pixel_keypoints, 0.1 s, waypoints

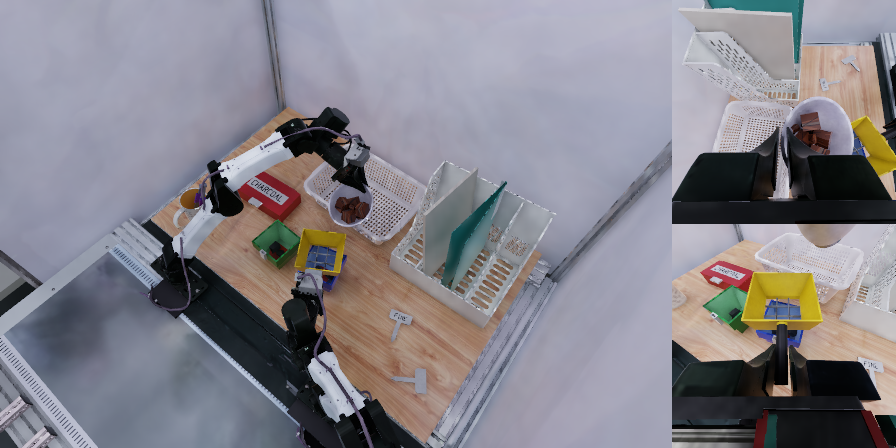R -59 168 1188, 14 -68 72, 99 12 -8, 17. L 79 -102 1203, 78 61 13, -53 76 -37, 7. Camera 1235, 0 -55 -84

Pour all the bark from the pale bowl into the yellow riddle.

R470647500475592500482593501 L495412503525459504528452502
